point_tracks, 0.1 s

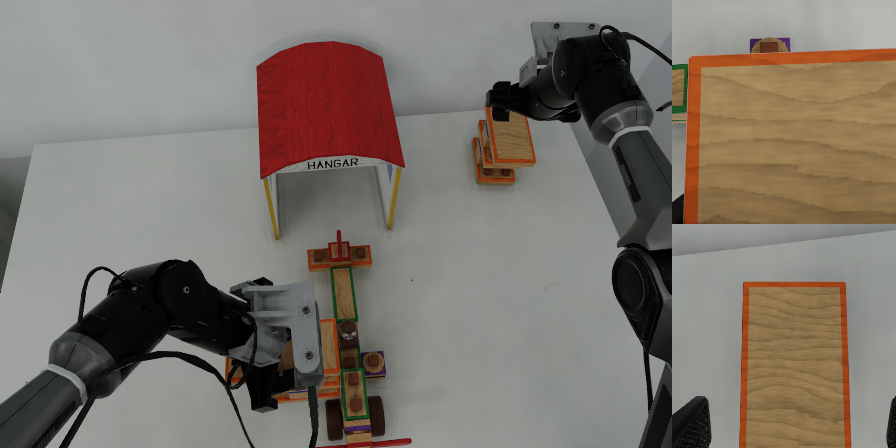R 282 -168 793, 2 3 100, 100 2 -2, 74. L -46 157 626, 50 43 75, 10 83 -54, 63. Camera 772, 0 -51 -86
0: (555.8, 89.6, 0.673)
1: (492.5, 111.6, 0.794)
2: (555.3, 112.7, 0.792)
10: (231.1, 328.4, 0.536)
11: (298.9, 392.1, 0.603)
12: (294.9, 323.9, 0.649)

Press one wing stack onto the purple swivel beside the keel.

0: (555.8, 89.5, 0.673)
1: (492.1, 111.6, 0.794)
2: (555.8, 112.8, 0.792)
10: (231.7, 328.3, 0.539)
11: (297.9, 374.3, 0.618)
12: (296.1, 339.2, 0.641)
